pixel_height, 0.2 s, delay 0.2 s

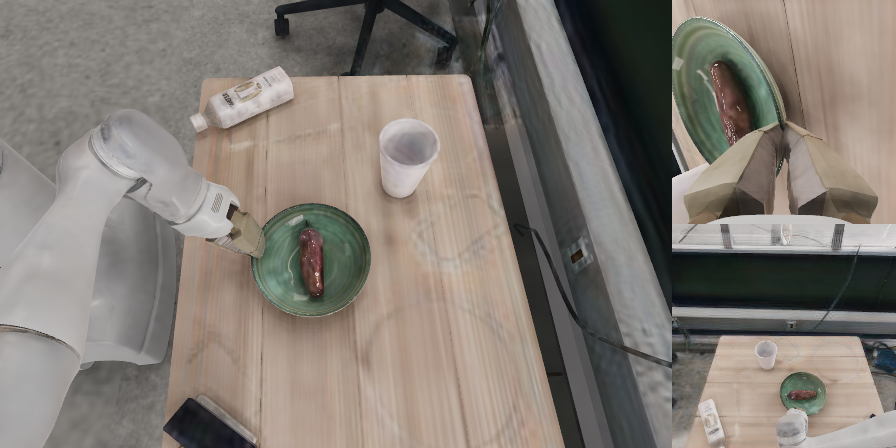R -120 671 289, 56 82 -10, -81 57 15, 8. Camera 712, 1 89 45, 100 -1 0

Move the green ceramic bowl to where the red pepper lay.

R259251038499500500534
